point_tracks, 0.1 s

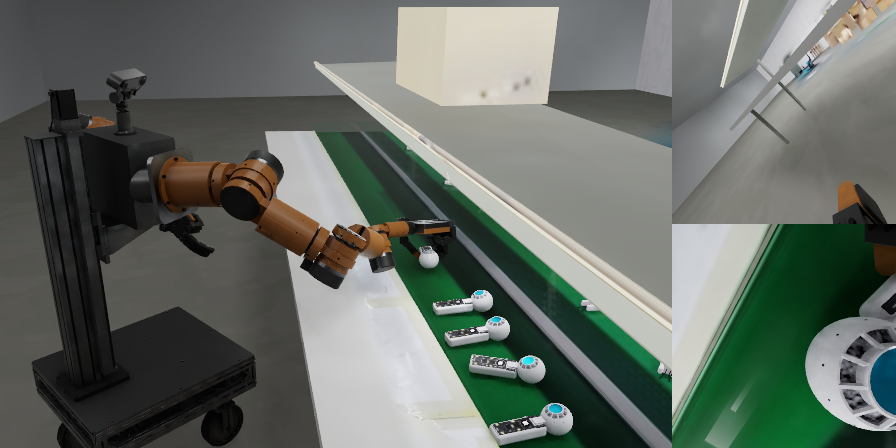R 327 114 2098, 0 94 35, -100 -1 2, 22, tips -102 -73 150, -108 -127 146, -70 -125 136, -37 -90 43, -19 -109 35. L -656 36 2802, 39 6 92, 89 23 -39, 151, tips -94 46 167, -184 208 115, -159 231 111, -37 91 43, -19 109 35. Base. Head -57 30. Camera 847, 0 -94 -34
0: (430.0, 224.4, 2.056)
1: (434.0, 256.1, 2.098)
2: (422.1, 255.9, 2.099)
3: (-0.102, -0.073, 0.150)
4: (-0.108, -0.127, 0.146)
5: (-0.070, -0.125, 0.136)
6: (-0.037, -0.090, 0.043)
7: (-0.019, -0.109, 0.035)
10: (181.6, 230.4, 2.692)
11: (212.1, 236.0, 2.769)
12: (183.3, 227.4, 2.836)
13: (-0.094, 0.046, 0.167)
14: (-0.184, 0.208, 0.115)
15: (-0.159, 0.231, 0.111)
16: (-0.037, 0.091, 0.043)
17: (-0.019, 0.109, 0.035)
base: (0.000, 0.000, 0.000)
head: (-0.993, 0.521)

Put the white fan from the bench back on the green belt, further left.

0: (429.9, 226.5, 2.059)
1: (430.8, 258.1, 2.101)
2: (425.2, 258.0, 2.101)
6: (-0.037, -0.091, 0.042)
16: (-0.037, 0.091, 0.042)
17: (-0.019, 0.109, 0.034)
head: (-0.992, 0.522)
